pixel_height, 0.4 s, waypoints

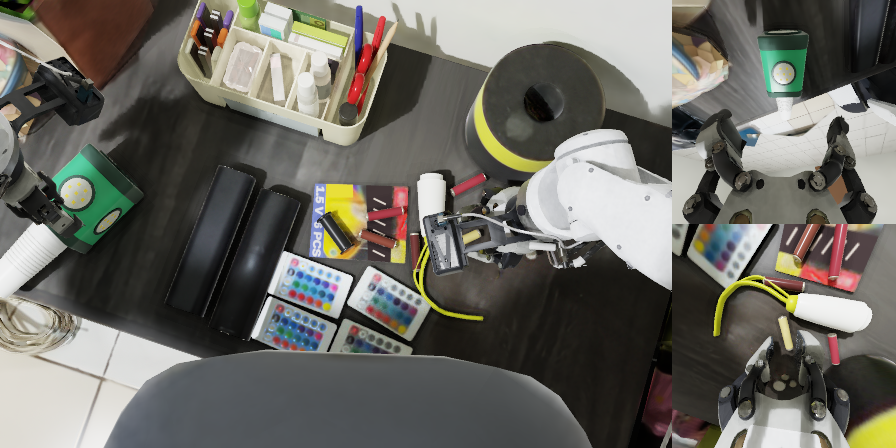R 173 1046 157, -40 91 -9, -21 1 98, 30. L -330 895 188, -1 100 -2, 72 -1 -70, 116. Camera 1065, 0 99 17, 100 0 0

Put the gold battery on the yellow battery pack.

R471239014500500500501 L035190170500500500501
